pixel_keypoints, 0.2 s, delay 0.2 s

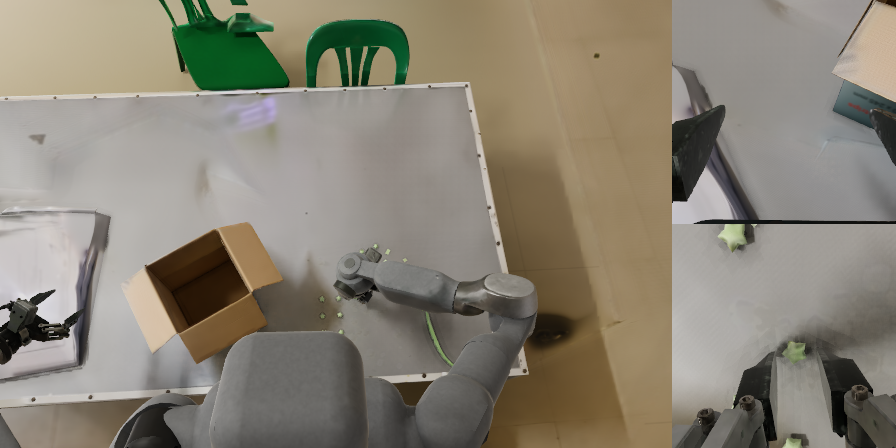R 58 213 1474, 3 33 94, 83 52 -21, 27. L -635 181 1195, 37 -42 83, 87 47 -15, 88. Camera 1453, 1 -39 -92

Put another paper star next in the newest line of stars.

R522582490515586492529605489
